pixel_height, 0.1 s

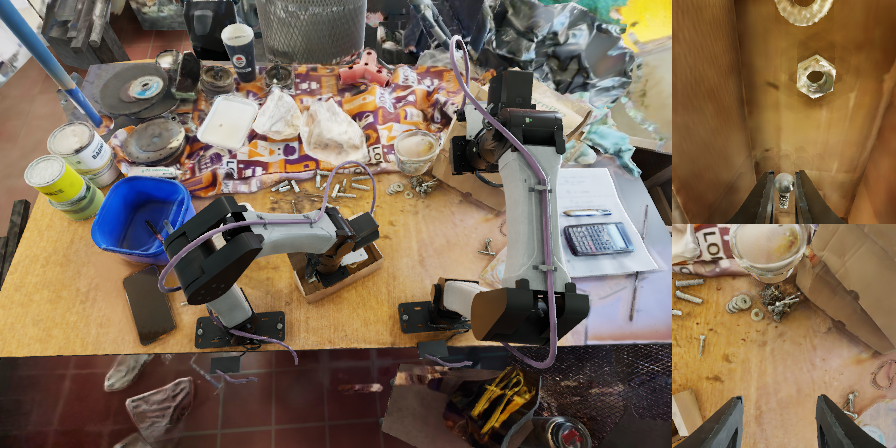R 252 599 448, -3 88 47, 100 -1 7, 37. L -35 843 298, -14 99 4, 48 10 -87, 10. Camera 874, 0 89 45, 100 0 0

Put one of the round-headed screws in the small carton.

R463161276500500500501 L324272034500501499515
